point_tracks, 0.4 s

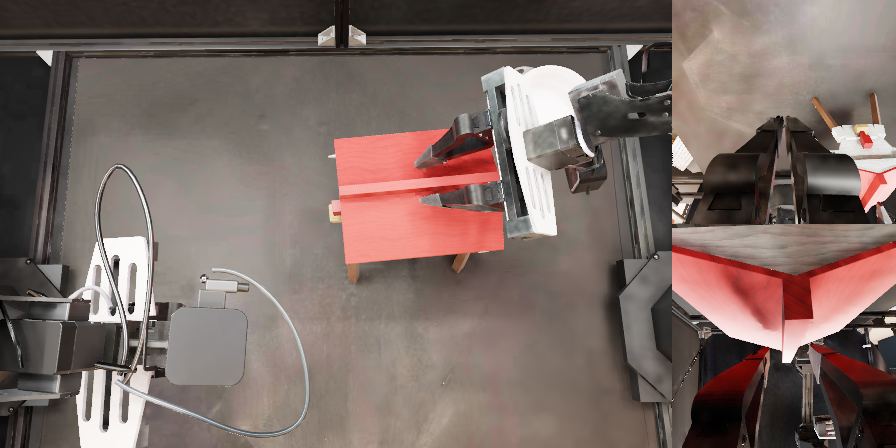R 94 -43 498, -69 21 69, 9 97 -21, 29. L -135 103 454, 31 19 93, -1 -98 20, 0. Camera 705, -1 -20 -98
0: (547.9, 142.6, 0.415)
1: (426.9, 158.0, 0.503)
2: (433.1, 204.7, 0.493)
10: (86.3, 339.6, 0.342)
11: (189.1, 324.7, 0.456)
12: (187.9, 347.0, 0.452)

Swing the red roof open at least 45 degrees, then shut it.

0: (546.4, 143.9, 0.417)
1: (426.1, 160.5, 0.504)
2: (431.9, 204.4, 0.495)
10: (86.8, 339.6, 0.342)
11: (189.2, 324.7, 0.456)
12: (188.0, 347.0, 0.452)
